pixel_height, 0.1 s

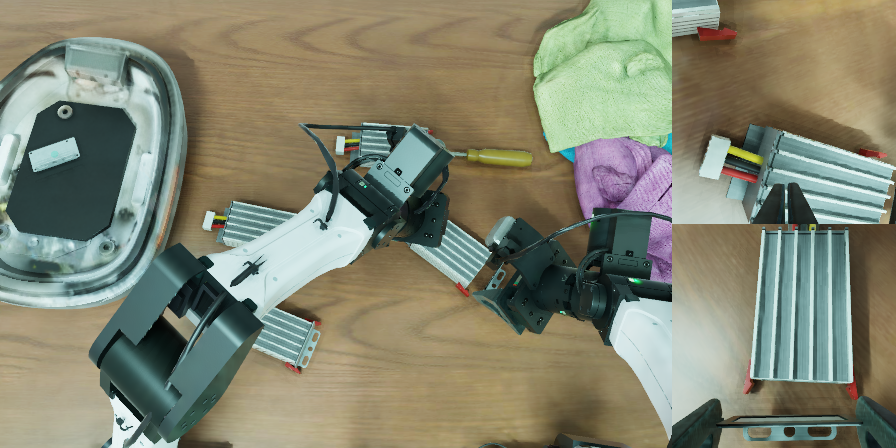R 216 855 227, -52 77 36, 59 3 80, 64. L 125 837 304, 44 86 27, 88 -35 -31, 2. Camera 906, 1 94 33, 100 -1 0

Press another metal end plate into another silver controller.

R495281044503495502486 L426221063498503499499
